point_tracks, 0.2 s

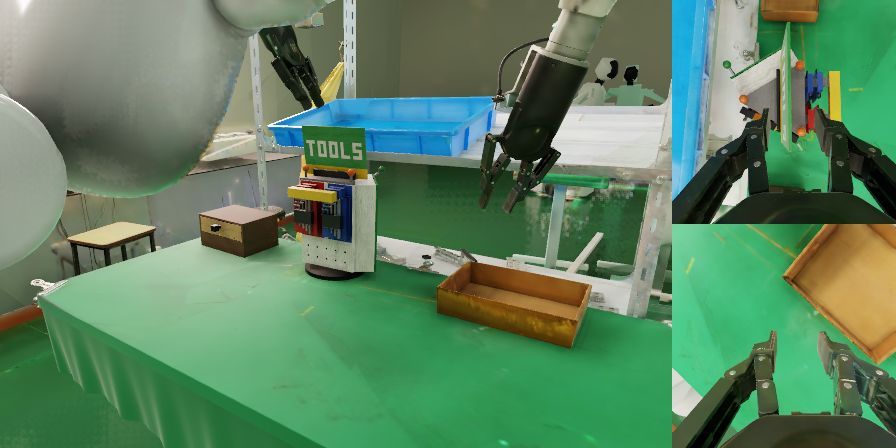R 266 -34 760, -23 84 49, 97 16 18, 39. L -51 -266 1012, 46 89 4, -50 29 -82, 43. Camera 422, 0 -96 -28
0: (527.4, 135.6, 0.702)
1: (479.8, 200.3, 0.755)
2: (512.1, 206.2, 0.766)
10: (287.9, 54.5, 1.008)
11: (305.2, 104.6, 0.987)
12: (320.5, 102.4, 1.038)

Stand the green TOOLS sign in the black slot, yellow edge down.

0: (527.4, 135.7, 0.702)
1: (479.6, 200.3, 0.755)
2: (512.4, 206.4, 0.766)
10: (282.8, 54.0, 1.010)
11: (299.6, 104.1, 0.988)
12: (315.6, 101.8, 1.040)
